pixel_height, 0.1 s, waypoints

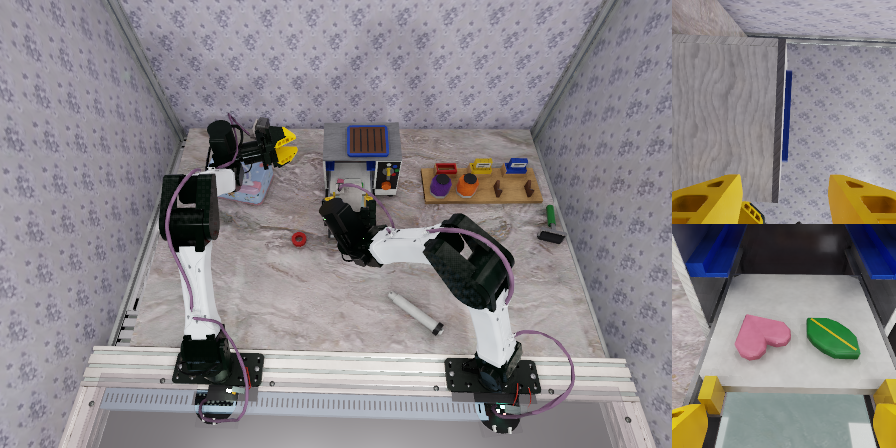R 14 810 573, 0 39 92, 100 -1 0, 79. L -134 736 708, 96 2 28, 0 -100 5, 40. Camera 906, -2 85 53, 100 2 0

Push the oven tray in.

R349189096501502501501 L292144170500501500501
